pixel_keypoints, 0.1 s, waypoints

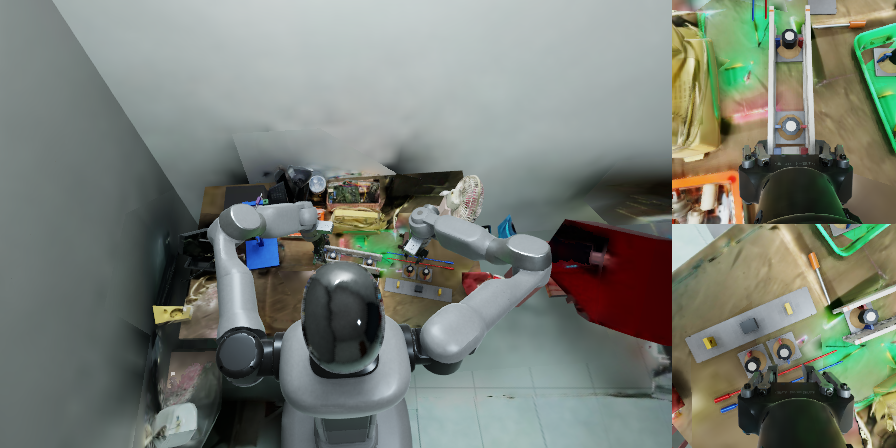R 292 143 1556, 1 50 87, -83 -48 29, 36. L -33 127 1627, 28 52 81, -20 85 -48, 65. Camera 1502, -2 -49 -87

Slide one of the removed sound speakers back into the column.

R582535501582560502572552500 L483525500491554506493540494
